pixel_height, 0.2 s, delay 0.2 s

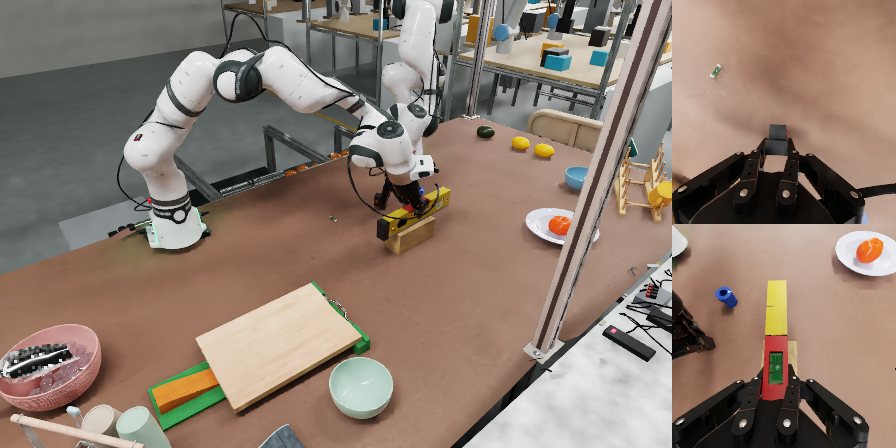R 242 750 1206, 32 90 29, 66 1 -75, 33. L 167 815 1410, -25 97 9, 35 0 94, 34. Camera 857, -1 55 84, 100 1 0

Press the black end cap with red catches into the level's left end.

R415212107500500500467 L385191071500501500466
